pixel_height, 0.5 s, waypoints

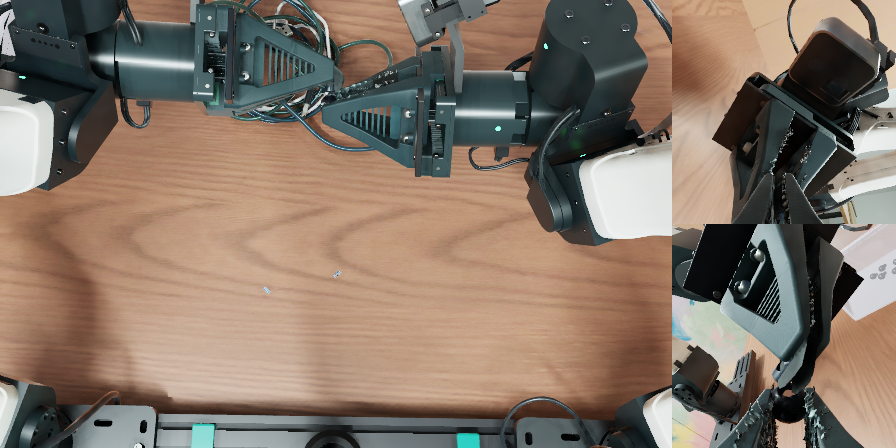R -4 498 259, -100 4 6, 7 58 81, 14. L -19 476 281, 99 13 0, 12 -93 -36, 6. Camera 685, -1 95 32, 100 1 0

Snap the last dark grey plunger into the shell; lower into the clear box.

R338110187500500500493 L319079202497500500494
